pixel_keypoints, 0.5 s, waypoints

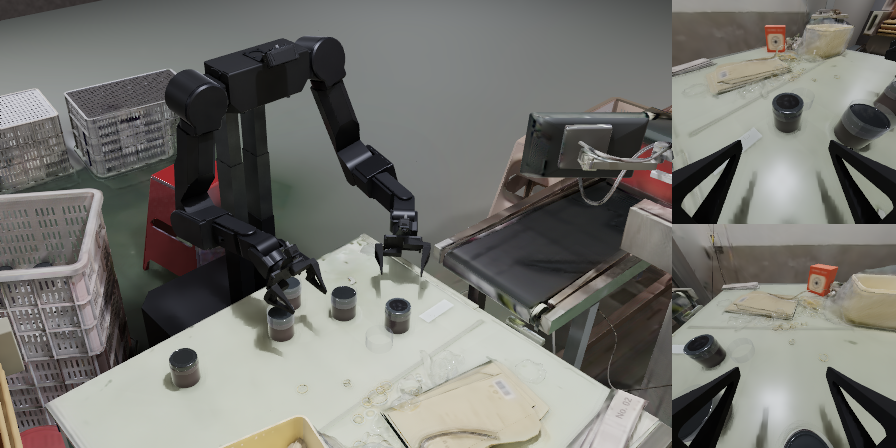R -68 180 1702, 64 69 -34, -73 40 -55, 99. L 172 123 1869, -8 83 -55, -100 -5 7, 99. Camera 1251, 0 -83 -56

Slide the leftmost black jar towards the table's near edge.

L566547500540602501585608498
